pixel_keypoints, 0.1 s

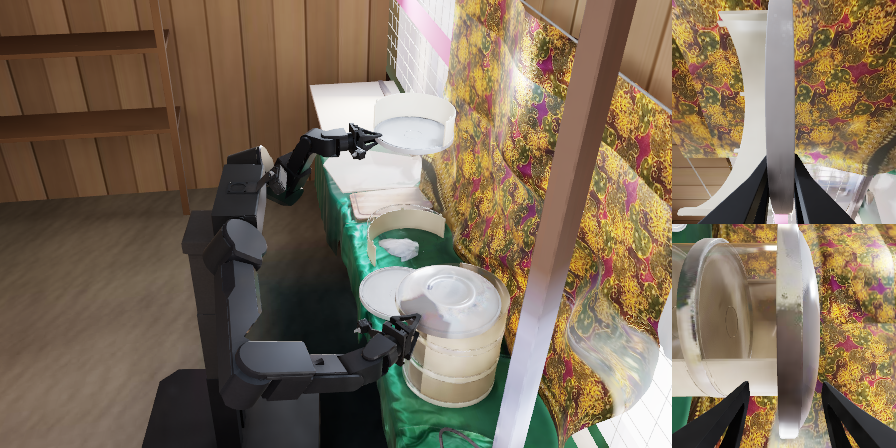R 193 248 1581, 68 -42 60, 1 -82 -58, 55. L 136 -275 2084, 97 -14 21, 0 82 57, 17. Base. Camera 1397, 0 -83 -56

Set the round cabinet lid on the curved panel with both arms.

R551686506580664507583628504 L506379500542377498542367502 B500500500
